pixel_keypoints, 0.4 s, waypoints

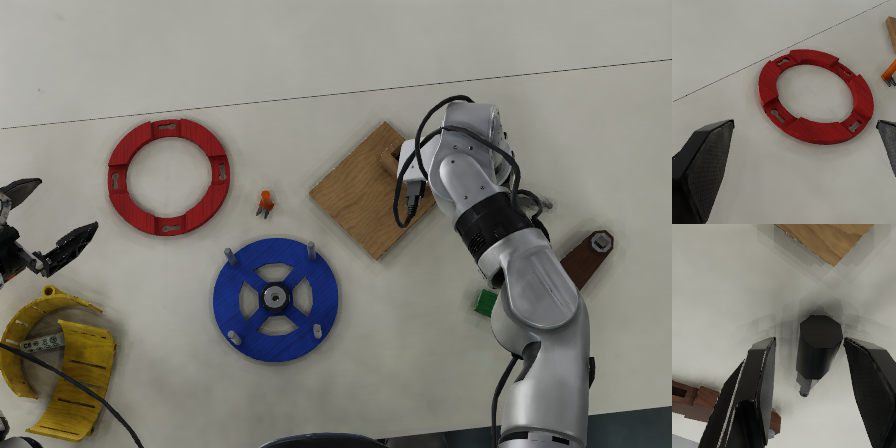R 177 -34 943, 28 29 91, 17 -95 25, 36. L -288 -19 865, 60 -54 59, 79 53 -31, 82. Camera 919, 0 -26 -97

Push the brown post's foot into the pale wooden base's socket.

R644383466654482469660405471 L135571500
